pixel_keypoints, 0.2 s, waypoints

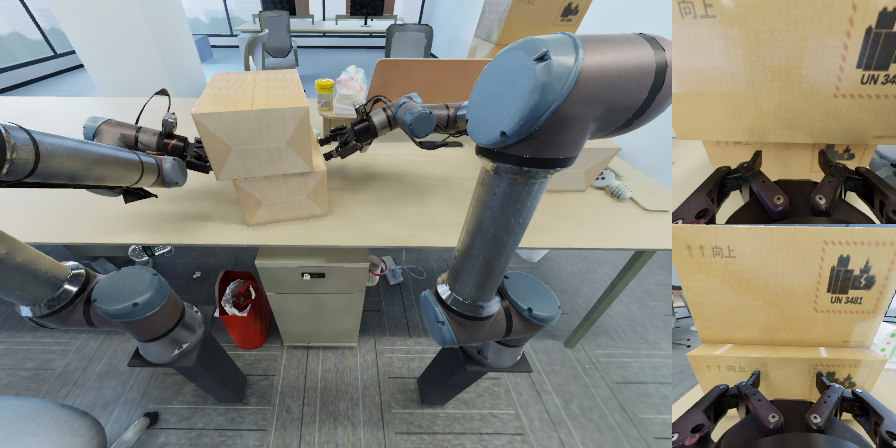R -45 -230 790, -91 40 13, -20 -68 71, 87. L -315 -188 747, 90 14 41, 22 67 -71, 88. Camera 514, 0 -72 -69

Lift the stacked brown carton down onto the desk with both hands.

R521369505489408500483381508 L350390501
